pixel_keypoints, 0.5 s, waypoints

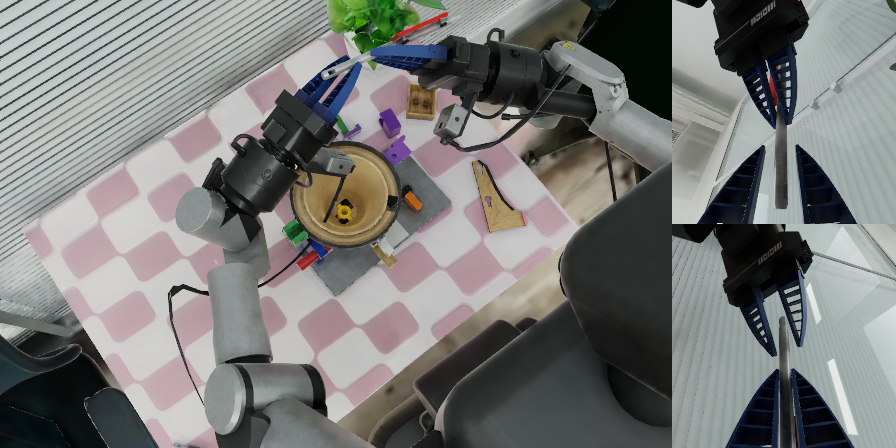R 58 -237 883, -96 -6 -27, 27 -2 -96, 12. L 14 -215 869, 63 -77 -9, -45 -45 77, 30. Camera 1120, 0 -25 -97

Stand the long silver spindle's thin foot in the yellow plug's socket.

R620261500540247493545241506 L458363500510258488517265514
